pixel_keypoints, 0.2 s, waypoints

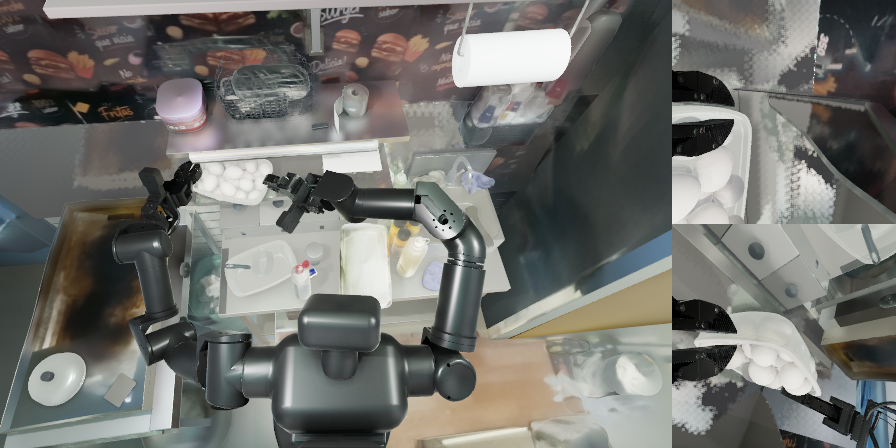R -209 -129 1128, -71 -21 67, -52 -48 -70, 13. L -455 -187 1166, 20 -74 65, 98 11 -17, 14. Camera 1362, 2 -47 -88

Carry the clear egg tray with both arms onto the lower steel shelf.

R456438509435429504431423511 L344448499362409500357410497
